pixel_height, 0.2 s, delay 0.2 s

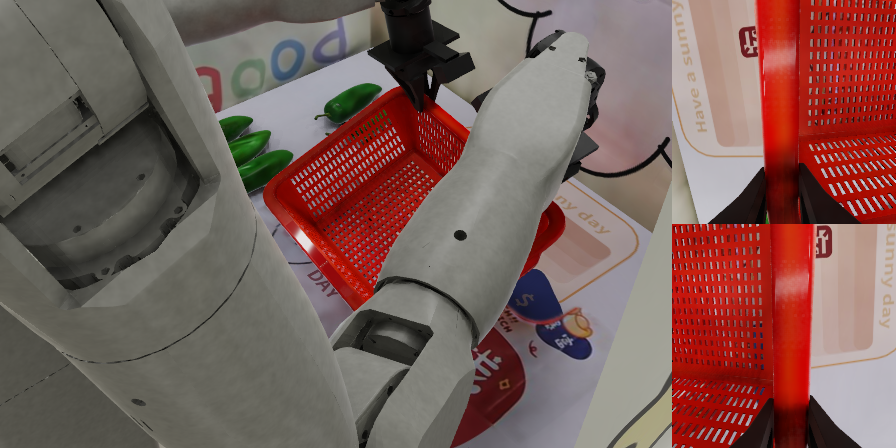R 237 696 767, 4 97 23, 84 -16 52, 19. L 119 696 956, 22 97 -6, -84 15 -52, 19. Base. Head 0 61. Camera 870, 0 70 72, 100 0 0

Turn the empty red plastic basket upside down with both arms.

R541159230518495473493 L421069230518495472494 B500500500
